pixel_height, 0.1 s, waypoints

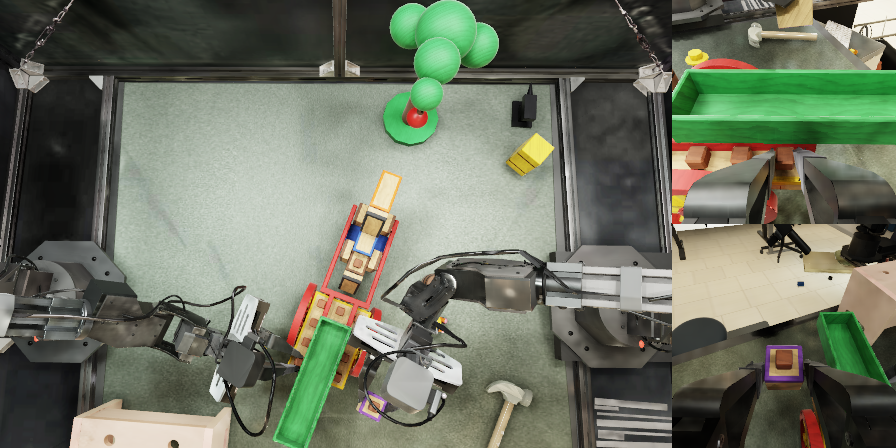R 52 689 -147, -38 53 -76, -90 -3 43, 31. L -68 758 -102, 81 49 -30, -35 0 -94, 11. Camera 861, 0 99 15, 100 0 0

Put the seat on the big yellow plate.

R349341208509492497469 L295360103501501499489
